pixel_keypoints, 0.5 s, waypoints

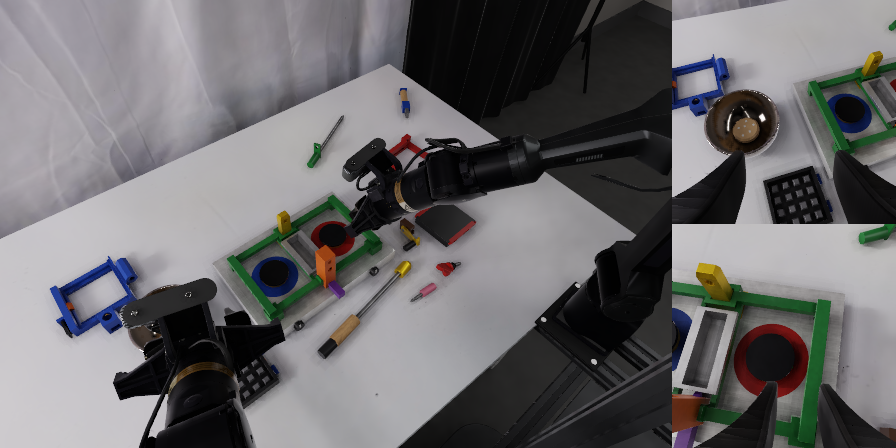R 46 -22 739, -45 17 88, 69 -56 46, 26. L -153 119 499, -29 -17 94, 93 -28 24, 54. Camera 697, 0 -61 -79

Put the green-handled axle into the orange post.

R549374749497402693507376691 L369734500398639499337670501
